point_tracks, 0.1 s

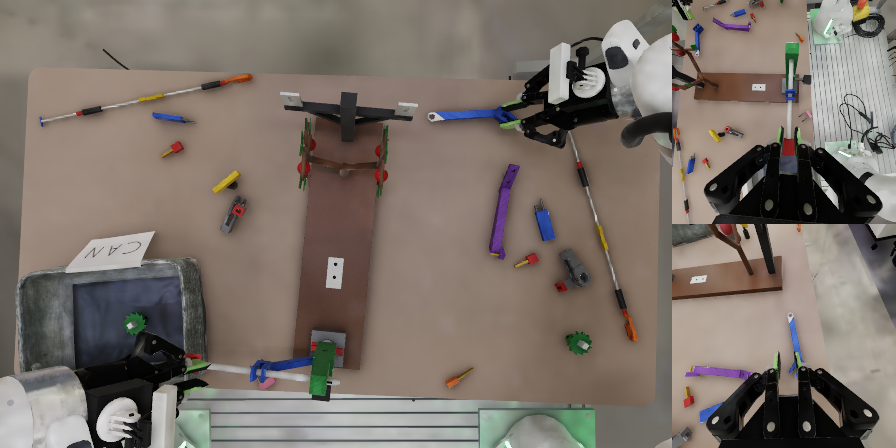R 297 -184 774, -64 3 77, 4 -100 6, 28. L -188 201 602, 52 8 85, -10 99 -3, 21. Camera 852, -2 -2 -100
0: (584.8, 99.1, 0.681)
1: (510.2, 129.7, 0.772)
2: (510.5, 102.2, 0.775)
10: (109.2, 397.9, 0.500)
11: (192.9, 391.0, 0.602)
12: (196.2, 359.9, 0.603)

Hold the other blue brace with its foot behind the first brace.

0: (586.6, 95.0, 0.689)
1: (512.2, 125.3, 0.780)
2: (511.8, 97.3, 0.781)
10: (109.3, 397.8, 0.500)
11: (193.0, 391.0, 0.602)
12: (196.3, 359.6, 0.603)
